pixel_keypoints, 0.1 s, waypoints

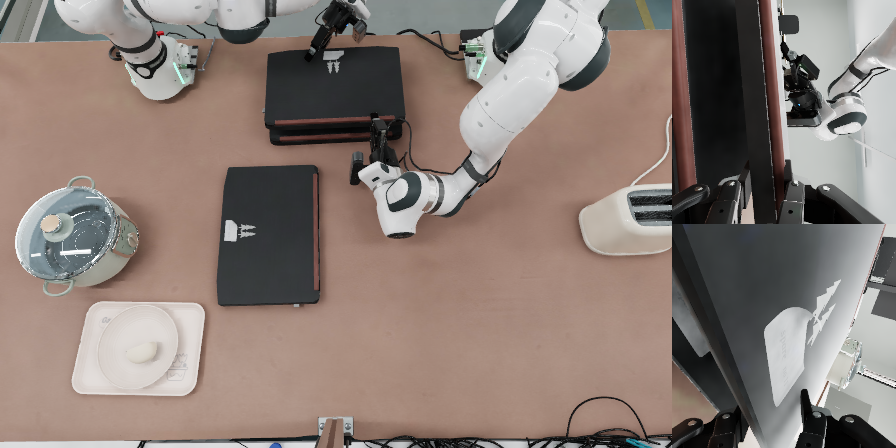R -82 -498 1211, -59 79 15, -1 18 -98, 44. L 106 -291 1123, -16 -91 38, 5 -40 -92, 29. Camera 1052, -2 -34 -94

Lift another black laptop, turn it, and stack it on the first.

R496207505474260490473256518 L547397508539340520538347496
